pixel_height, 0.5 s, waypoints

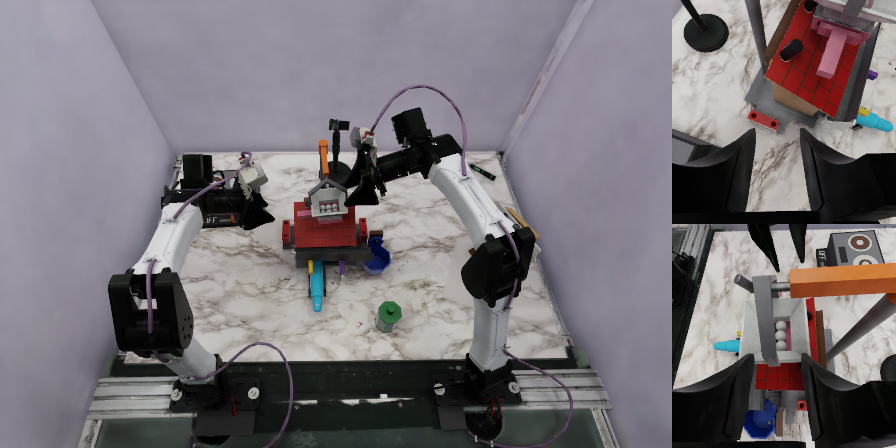R 39 675 544, -93 37 -9, -8 5 100, 46. L -158 748 542, 80 45 39, 45 -2 -89, 42. Camera 954, 1 83 56, 100 -2 0

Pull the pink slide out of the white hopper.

R346193282499500500501 L278217226496537497501
